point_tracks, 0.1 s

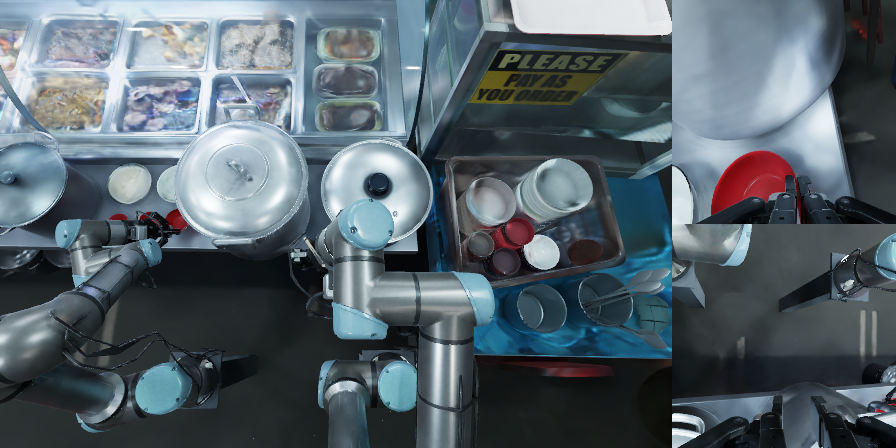R -51 88 798, -32 29 90, -95 -8 -31, 26. L -534 25 1224, 58 0 82, -3 100 2, 5. Camera 1242, 0 -30 -95
0: (329.2, 252.7, 0.690)
1: (322.8, 265.2, 0.805)
2: (302.1, 264.2, 0.791)
10: (138.7, 232.1, 1.126)
11: (175.2, 235.2, 1.224)
12: (175.4, 227.7, 1.224)

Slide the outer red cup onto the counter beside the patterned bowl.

0: (329.1, 252.7, 0.689)
1: (322.7, 265.2, 0.805)
2: (302.2, 264.2, 0.791)
10: (139.5, 232.7, 1.131)
11: (175.9, 235.1, 1.229)
12: (176.0, 229.1, 1.229)
